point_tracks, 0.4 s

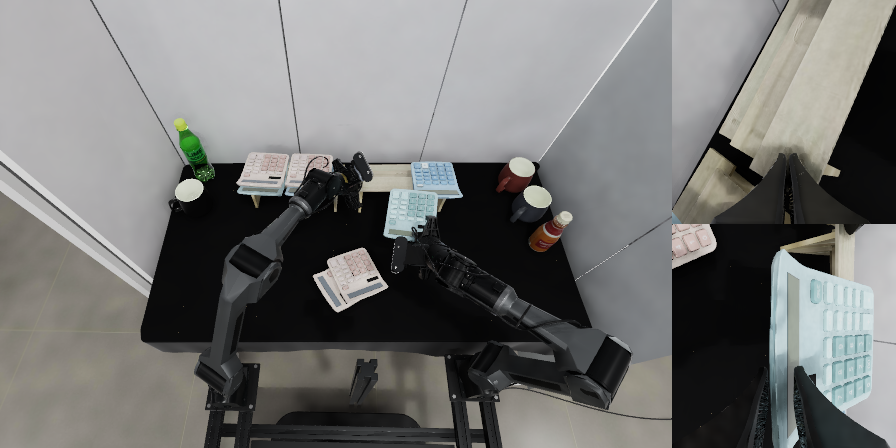R 195 36 890, -14 -25 96, 6 -97 -24, 15. L 61 -115 1050, 43 -9 90, 43 90 -12, 0. Camera 985, -1 -50 -87
0: (436.0, 255.1, 0.775)
1: (415.6, 245.6, 0.894)
2: (417.1, 231.9, 0.886)
10: (339.8, 183.5, 0.942)
11: (358.9, 187.1, 1.049)
12: (355.9, 180.9, 1.051)

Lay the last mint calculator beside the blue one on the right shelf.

0: (430.9, 224.9, 0.788)
1: (412.9, 220.3, 0.907)
2: (412.6, 212.4, 0.904)
10: (339.7, 185.8, 0.951)
11: (358.1, 190.3, 1.058)
12: (355.1, 184.2, 1.061)
